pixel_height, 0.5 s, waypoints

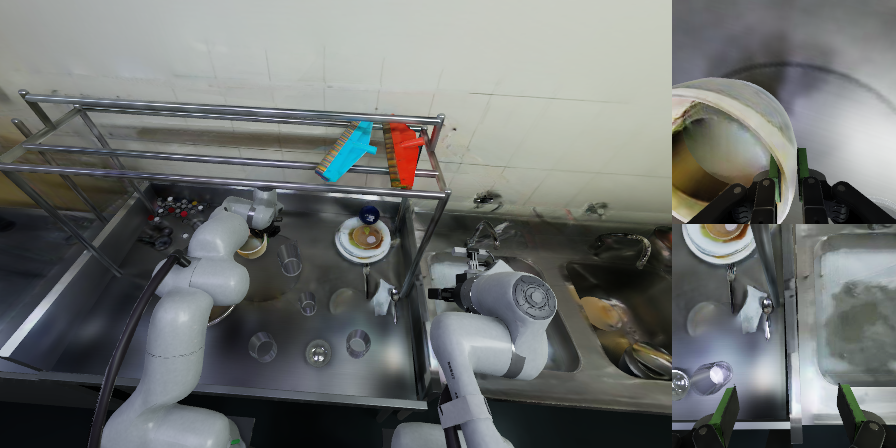R 327 698 369, 2 88 48, 100 0 -6, 88. L -314 1013 811, -18 98 5, 96 16 24, 17. Camera 1096, 1 74 67, 100 -2 0

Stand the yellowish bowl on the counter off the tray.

R450295398500500500501 L266239076502499500483
